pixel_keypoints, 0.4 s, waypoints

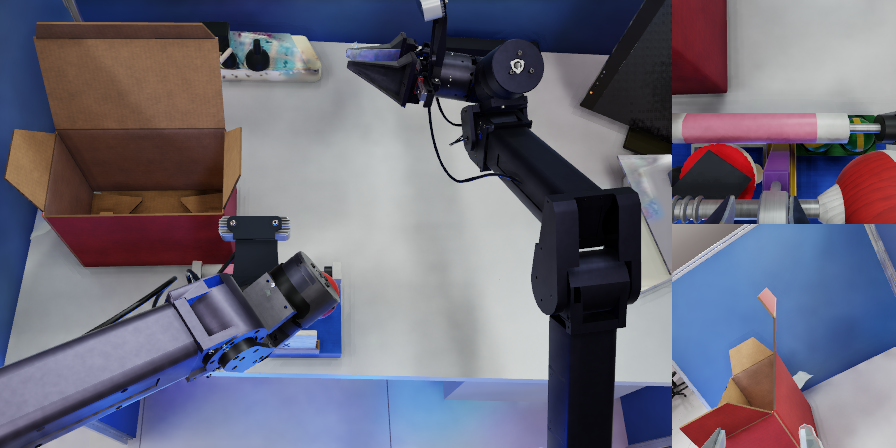R 25 -199 787, -98 -12 -13, -4 -56 83, 36. L -91 83 784, -4 -12 99, 100 -1 4, 27. Camera 868, 5 -43 -90

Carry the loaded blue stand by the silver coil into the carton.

R613282500522272498519247503 L416623496445604498403604498
